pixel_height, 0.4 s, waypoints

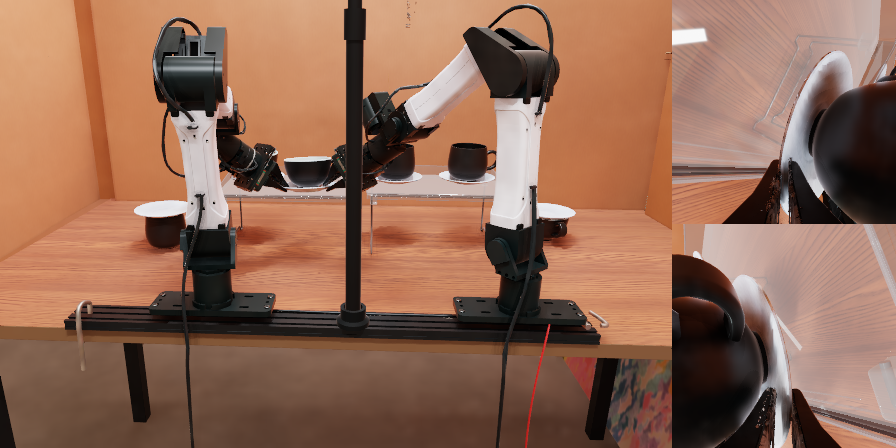R -11 275 1131, -67 59 46, 49 81 -32, 7. L -114 277 1128, 65 61 45, 46 -79 41, 7. Camera 443, 0 31 95, 100 0 0

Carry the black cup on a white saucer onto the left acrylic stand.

R328191151504499500493 L281187161512502501493
